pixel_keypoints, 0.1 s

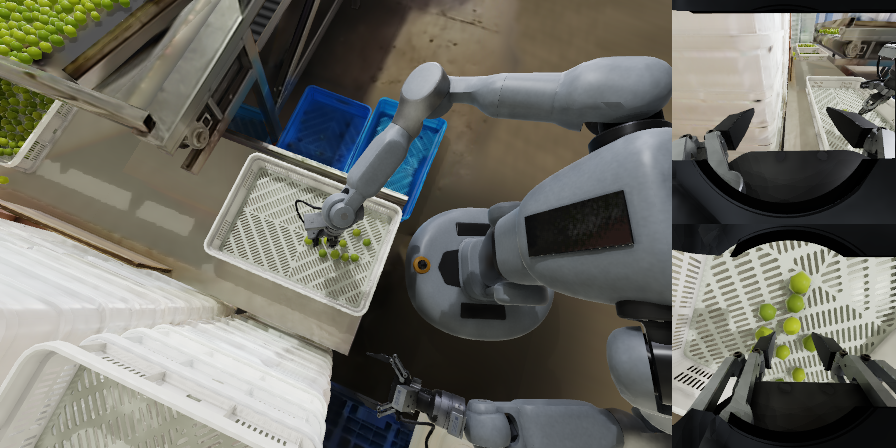R -25 48 1048, -12 27 96, -12 -96 25, 52. L 63 376 756, -90 -23 36, 32 -92 21, 98. Camera 1103, 0 -24 -97

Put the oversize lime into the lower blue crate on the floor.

R496508503494534505492508502
